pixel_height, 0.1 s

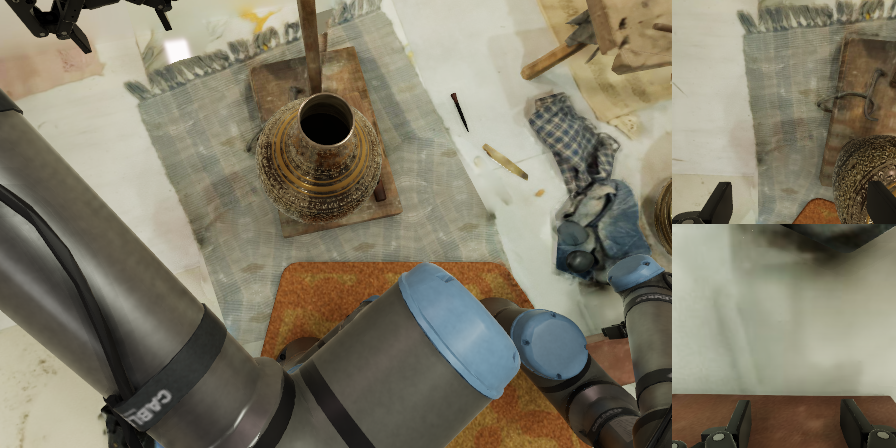R 744 893 -109, 5 97 -22, 98 0 22, 61. L -199 451 283, 1 100 0, 93 0 36, 88. Camera 932, 9 99 14, 100 -10 0

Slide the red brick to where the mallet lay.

R628329066500502500499 L128035481
